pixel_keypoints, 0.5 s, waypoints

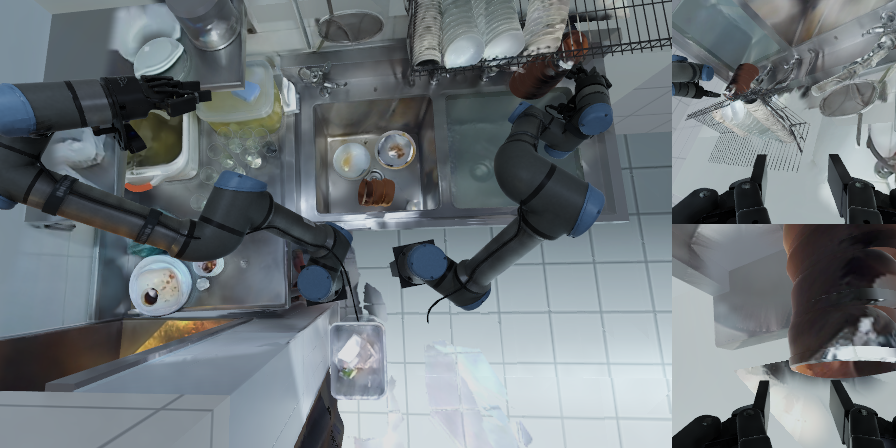R 828 -517 1079, 34 -75 57, -92 -38 4, 43. L -280 -275 674, 72 -34 60, -67 -58 46, 43. Camera 1660, -10 -15 -98

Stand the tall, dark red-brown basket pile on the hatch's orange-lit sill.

R749278542756257539736246539 L303312500360294498372310502
